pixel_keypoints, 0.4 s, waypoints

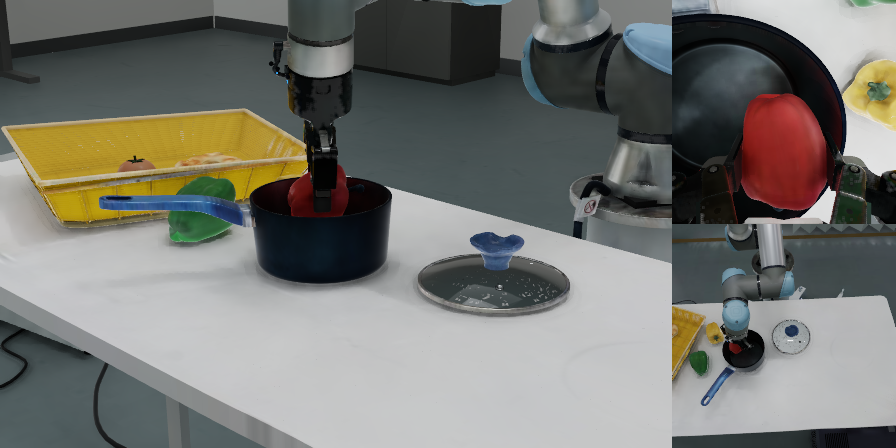R -20 -41 1357, -2 84 55, -11 -55 83, 59. Camera 479, -1 -95 -32

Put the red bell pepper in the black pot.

R485339504487479516484455492
